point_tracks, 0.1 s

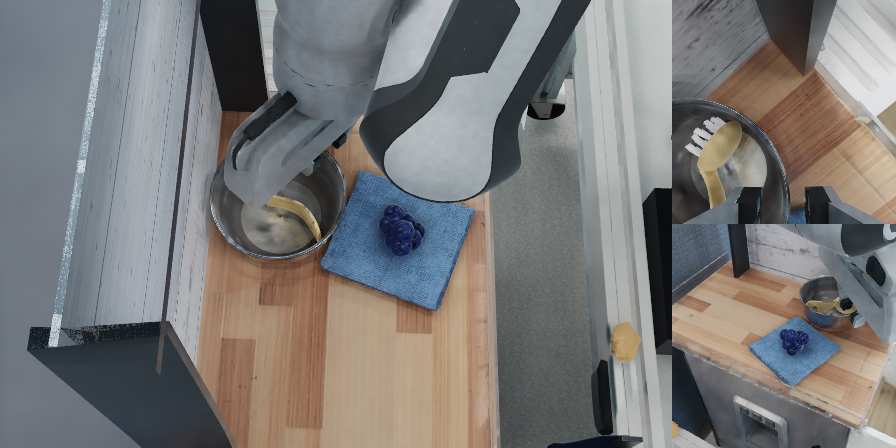R -12 -66 825, -7 44 90, 67 -64 37, 23. Camera 798, 0 -37 -93
0: (331.6, 64.4, 0.718)
1: (305.0, 162.3, 0.817)
2: (339.4, 131.2, 0.833)

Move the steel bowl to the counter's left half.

0: (330.6, 69.9, 0.724)
1: (303.3, 166.6, 0.823)
2: (338.6, 134.7, 0.840)
